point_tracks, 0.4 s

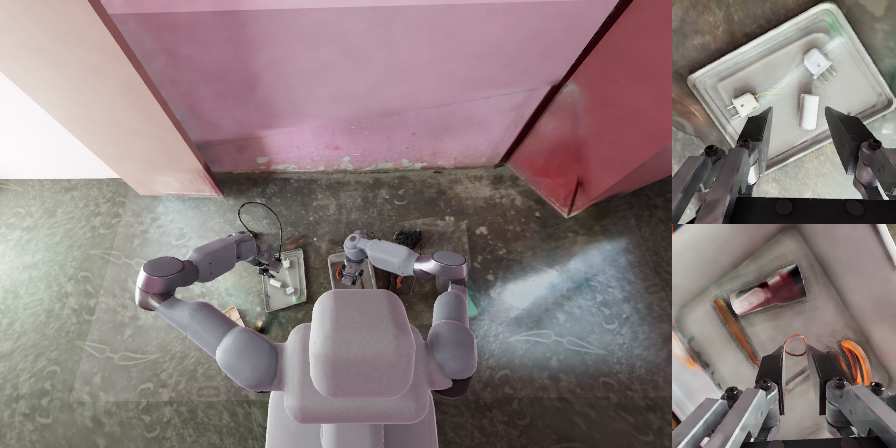R 66 252 1499, -4 56 83, -95 -29 15, 18. L -255 206 1441, 26 44 86, -32 88 -35, 42. Camera 1550, -2 -42 -91
0: (353.1, 268.4, 1.400)
1: (355.0, 282.0, 1.496)
2: (346.8, 279.3, 1.502)
10: (264.0, 262.7, 1.338)
11: (273.7, 279.0, 1.431)
12: (279.3, 265.5, 1.452)

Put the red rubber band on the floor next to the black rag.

0: (365.1, 258.3, 1.361)
1: (364.5, 271.0, 1.462)
2: (360.3, 269.2, 1.466)
10: (264.0, 262.6, 1.338)
11: (273.7, 279.0, 1.430)
12: (279.3, 265.4, 1.452)
